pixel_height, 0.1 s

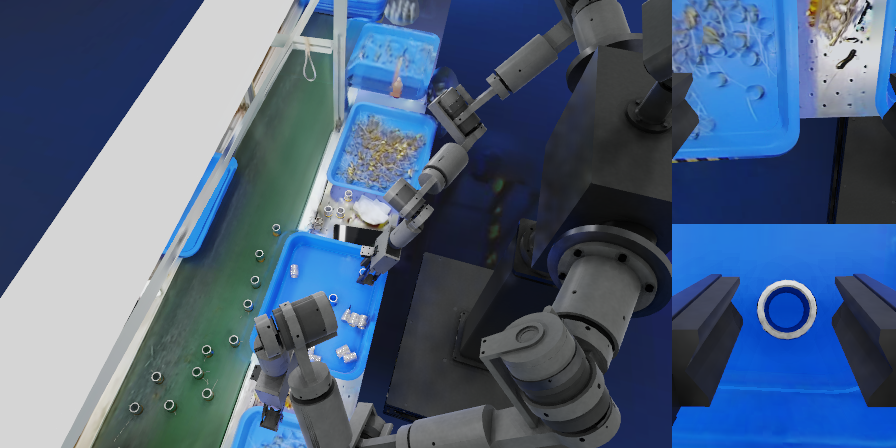R 78 1240 637, -33 94 8, 22 -1 98, 39. L -98 996 243, -2 100 2, 29 -1 96, 74. Camera 1275, 0 84 54, 100 0 0

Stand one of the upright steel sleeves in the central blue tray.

R364267059499499499501 L284394280
